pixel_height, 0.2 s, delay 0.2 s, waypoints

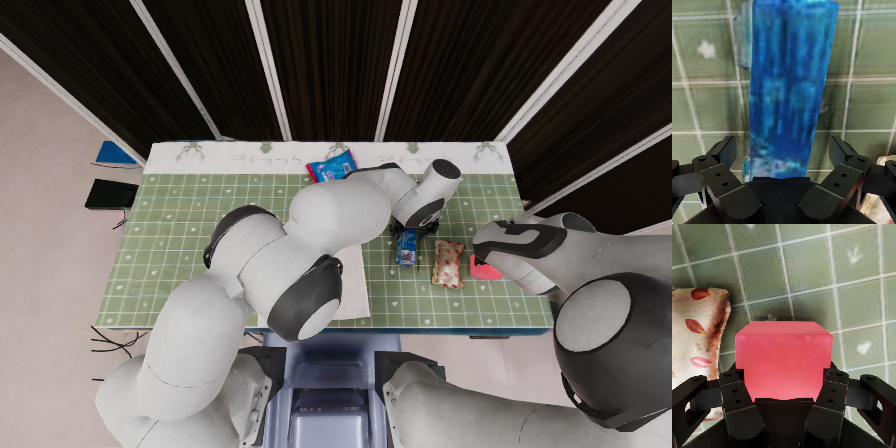R 480 806 182, 0 100 0, 98 0 -19, 56. L 247 835 289, -3 99 -16, 100 2 -3, 85. Camera 855, 0 93 37, 100 0 0

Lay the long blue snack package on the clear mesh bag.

R489265049501500500459 L409236019500500497445
